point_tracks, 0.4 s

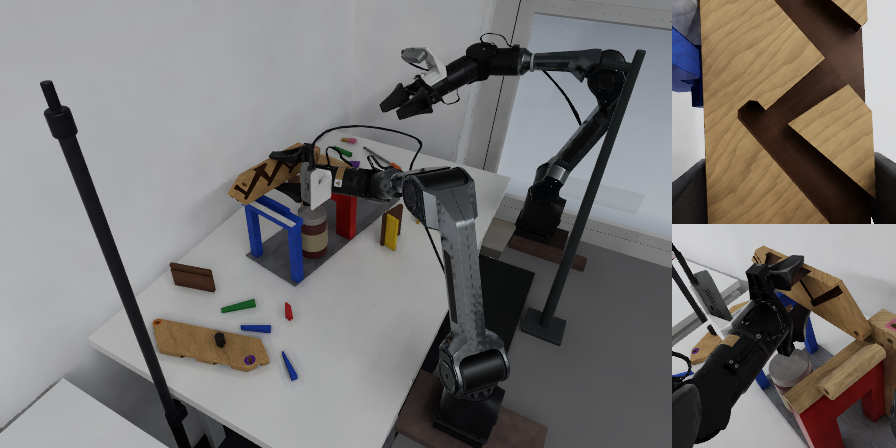R 128 -250 1038, -87 49 -7, -27 -36 89, 88. L -128 -115 1032, -96 -17 20, 2 -80 -60, 67. Camera 775, 0 -78 -63
0: (441.5, 83.1, 1.046)
1: (404.5, 113.1, 0.990)
2: (385.5, 105.7, 1.086)
10: (330.2, 179.4, 1.008)
11: (275.8, 153.0, 1.006)
12: (278.1, 187.7, 1.059)

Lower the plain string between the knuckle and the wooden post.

0: (441.5, 83.1, 1.046)
1: (404.5, 113.1, 0.990)
2: (385.4, 105.7, 1.086)
10: (329.8, 177.6, 1.012)
11: (276.4, 159.4, 1.023)
12: (277.4, 177.7, 1.050)
